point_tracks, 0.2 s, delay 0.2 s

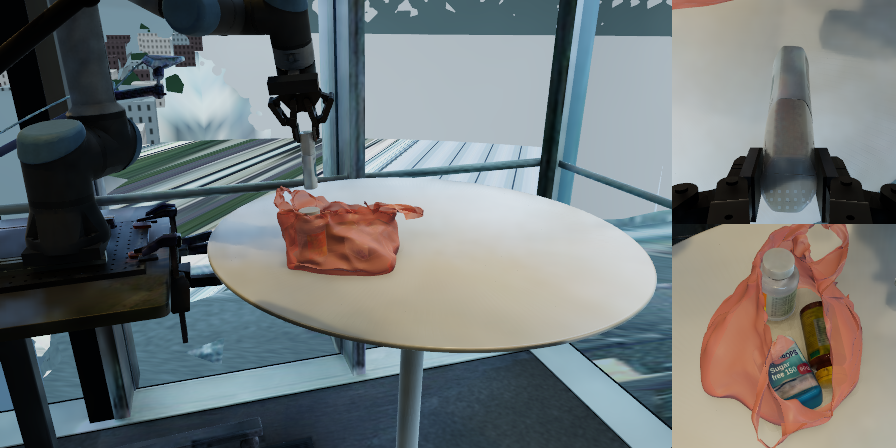R -62 -189 1100, 10 74 66, -100 6 8, 27. Camera 420, 1 -94 -35
0: (297.8, 79.2, 1.021)
1: (317.4, 131.8, 1.098)
2: (295.0, 133.5, 1.102)

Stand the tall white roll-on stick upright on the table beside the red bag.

0: (304.0, 125.7, 1.061)
1: (312.1, 171.7, 1.147)
2: (302.9, 171.5, 1.148)
